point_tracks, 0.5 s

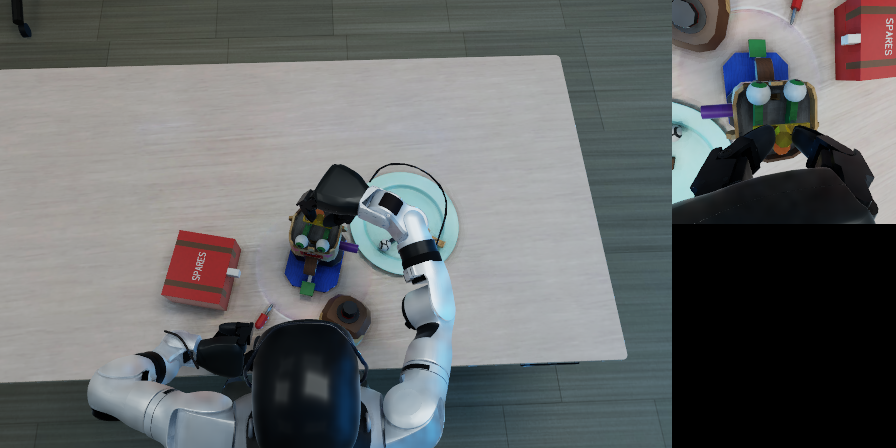R -30 -12 935, -32 40 86, -93 -33 -20, 14, tips -8 72 128, -8 92 127, -47 40 57. L -173 225 1020, 39 -36 85, 85 49 -18, 26, tips 3 66 123, 3 100 128, 45 46 56. Camera 1064, 1 -34 -94
0: (341.2, 188.0, 0.832)
1: (328.2, 220.6, 0.939)
2: (311.4, 214.7, 0.932)
3: (-0.008, 0.072, 0.128)
4: (-0.008, 0.092, 0.127)
5: (-0.047, 0.040, 0.057)
10: (216.0, 371.1, 0.918)
11: (260.2, 340.9, 1.016)
12: (241.5, 328.9, 1.024)
13: (0.003, 0.066, 0.123)
14: (0.003, 0.100, 0.128)
15: (0.045, 0.046, 0.056)

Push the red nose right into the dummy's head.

0: (340.3, 190.4, 0.841)
1: (324.6, 221.4, 0.946)
2: (314.7, 218.0, 0.942)
10: (216.0, 371.0, 0.918)
11: (261.5, 341.2, 1.014)
12: (240.3, 327.7, 1.024)
13: (0.003, 0.067, 0.123)
14: (0.002, 0.099, 0.128)
